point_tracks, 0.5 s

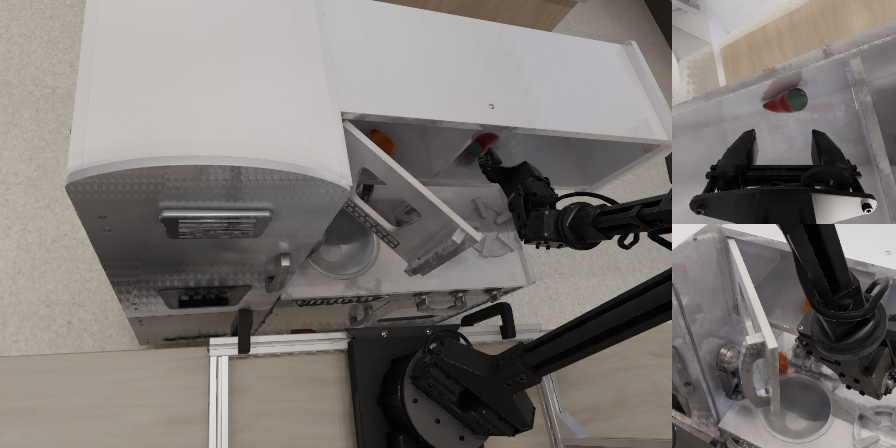R 241 -81 648, 1 -59 81, -83 -45 -32, 49. Camera 729, 30 -41 -86
0: (529.7, 215.8, 0.551)
1: (518.4, 179.9, 0.659)
2: (484.6, 156.6, 0.637)

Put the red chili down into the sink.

0: (527.2, 209.0, 0.563)
1: (520.9, 175.1, 0.669)
2: (487.9, 149.9, 0.649)
